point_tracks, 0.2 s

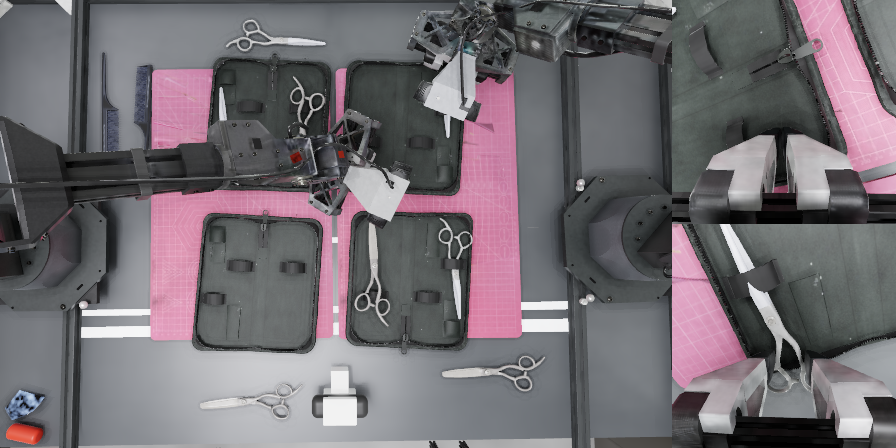R 181 -252 683, -2 0 100, -94 -35 -2, 23. L 49 -97 686, 44 -9 89, -40 87 29, 0. Camera 700, 0 -5 -100
0: (471.9, 37.3, 0.563)
1: (459.0, 74.8, 0.683)
2: (434.5, 65.5, 0.682)
10: (333.1, 162.5, 0.579)
11: (363.0, 170.8, 0.689)
12: (368.1, 159.7, 0.683)

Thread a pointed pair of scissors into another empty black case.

0: (469.5, 53.5, 0.566)
1: (451.3, 87.1, 0.686)
2: (439.9, 83.0, 0.686)
10: (331.9, 164.0, 0.587)
11: (360.3, 172.5, 0.698)
12: (365.4, 161.6, 0.693)
